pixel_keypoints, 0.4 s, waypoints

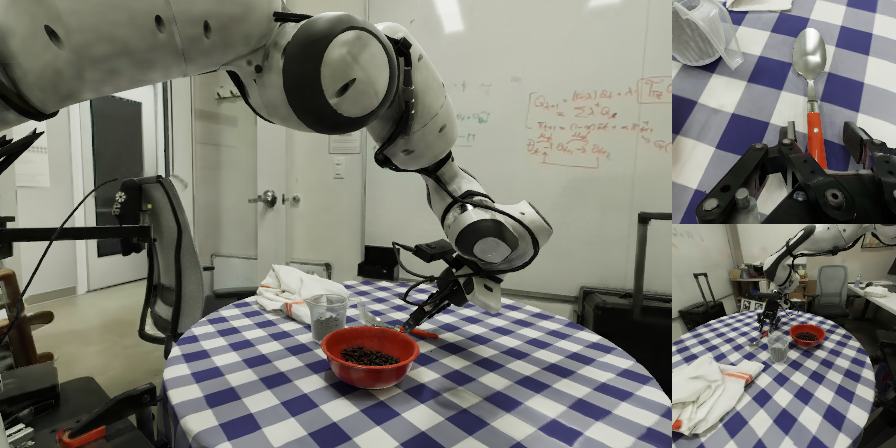R 167 217 783, -54 68 49, 62 -7 78, 44. Camera 306, 1 -100 -9

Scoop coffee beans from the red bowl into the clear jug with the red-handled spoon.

R626542469575605449596590490
